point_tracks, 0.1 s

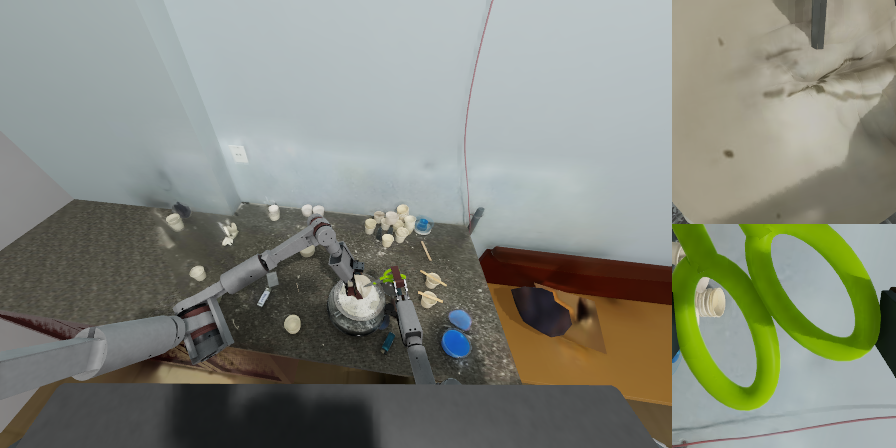R 180 158 697, -3 -64 77, -21 -75 -63, 66. L 83 217 779, 43 70 57, -13 68 -73, 69. Base. Camera 878, 0 -69 -73
0: (405.6, 312.7, 0.604)
1: (395.7, 284.2, 0.724)
2: (394.4, 267.1, 0.670)
10: (346.2, 266.8, 0.711)
11: (359.6, 299.6, 0.747)
12: (361.0, 276.5, 0.812)
base: (0.000, 0.000, 0.000)

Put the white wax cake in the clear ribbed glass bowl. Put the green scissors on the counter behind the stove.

0: (405.3, 311.9, 0.606)
1: (395.5, 279.6, 0.713)
2: (394.8, 270.7, 0.684)
10: (345.9, 266.8, 0.711)
11: (359.7, 293.9, 0.763)
12: (360.4, 281.6, 0.797)
